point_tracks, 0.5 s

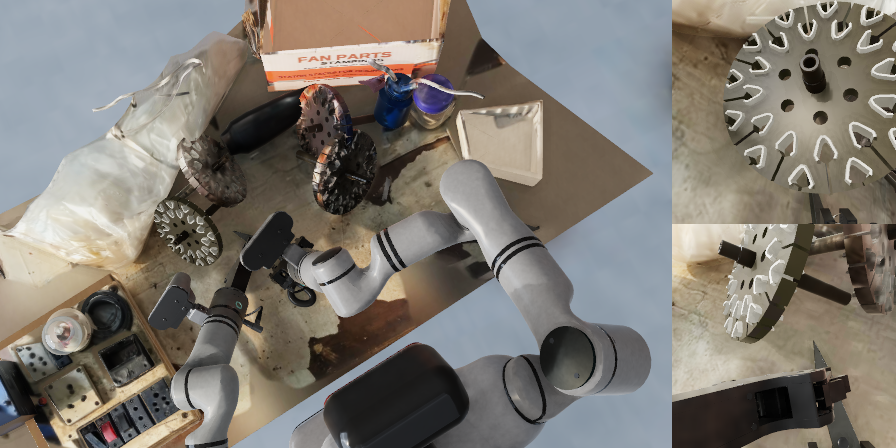R -88 59 1473, -29 -4 96, 59 -80 14, 38. L -146 40 1457, 13 -59 80, 51 -65 -56, 11. Camera 1477, 0 -18 -98
0: (302.4, 264.9, 1.359)
1: (274.4, 272.5, 1.469)
2: (294.8, 245.1, 1.478)
10: (233.1, 294.2, 1.361)
11: (253.3, 241.9, 1.448)
12: (245.1, 253.4, 1.465)

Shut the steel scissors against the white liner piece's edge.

0: (325.1, 260.0, 1.360)
1: (295.9, 267.0, 1.471)
2: (315.6, 240.8, 1.478)
10: (233.9, 294.5, 1.362)
11: (252.8, 244.2, 1.452)
12: (247.4, 251.7, 1.463)
